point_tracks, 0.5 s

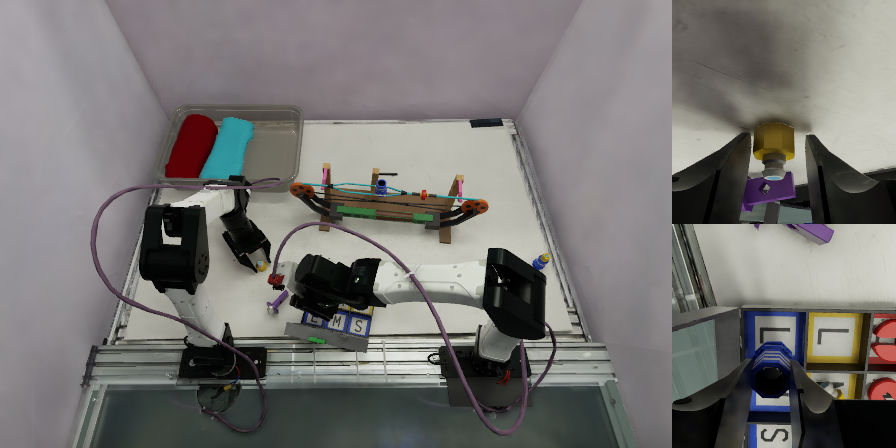R -51 192 886, -54 31 78, 23 -84 49, 24. L -206 102 1019, 12 61 78, 81 -52 28, 37. Camera 944, -2 -50 -86
0: (343.1, 298.6, 0.792)
1: (311.8, 315.5, 0.875)
2: (316.6, 297.7, 0.896)
10: (245.2, 236.0, 0.925)
11: (268.2, 256.5, 1.027)
12: (249.8, 268.2, 1.011)

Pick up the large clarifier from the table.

0: (339.2, 302.5, 0.816)
1: (310.2, 313.4, 0.905)
2: (312.3, 305.5, 0.915)
10: (245.2, 236.1, 0.925)
11: (262.3, 260.3, 1.021)
12: (255.8, 264.4, 1.016)
